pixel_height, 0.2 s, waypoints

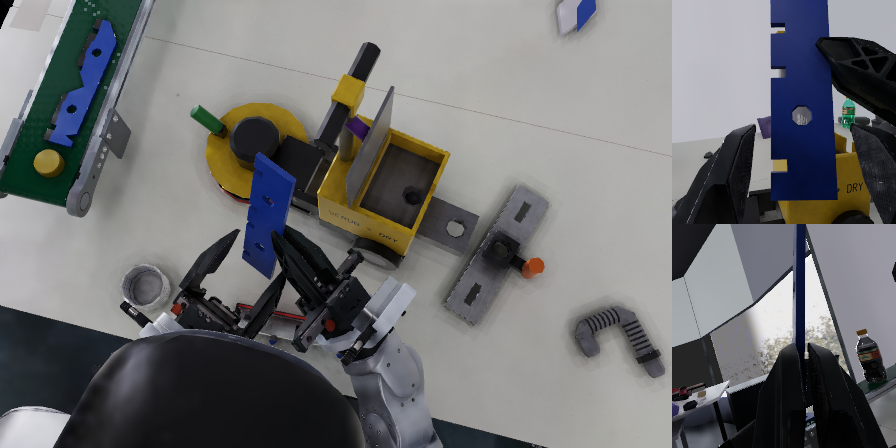R -46 523 139, -55 -54 64, 59 30 75, 5. L -74 566 131, 59 -34 74, 79 1 -62, 54. Camera 761, 0 96 28, 100 0 0

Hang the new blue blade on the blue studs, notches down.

R283253228491493482495 L246283186500500499499
